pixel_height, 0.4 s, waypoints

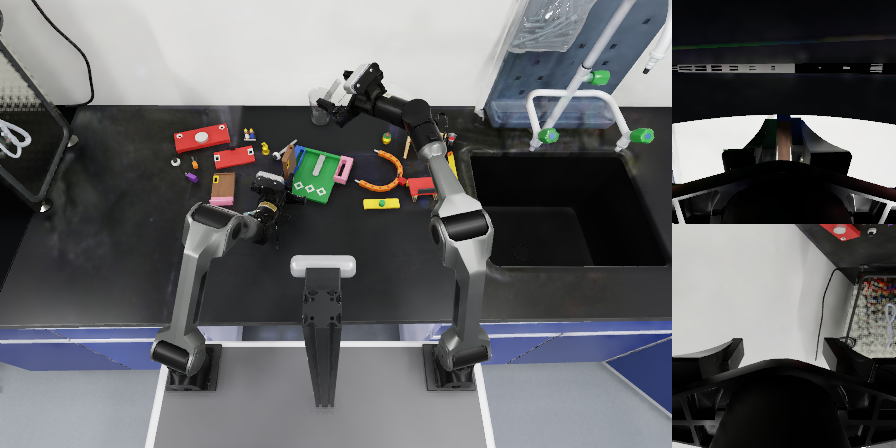R 12 673 746, -76 21 62, -59 18 -79, 81. L -127 987 727, 30 18 94, -95 0 30, 12. Camera 1038, 2 87 50, 100 -2 0

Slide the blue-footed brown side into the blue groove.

R336090366500500500501 L288175049499499500488
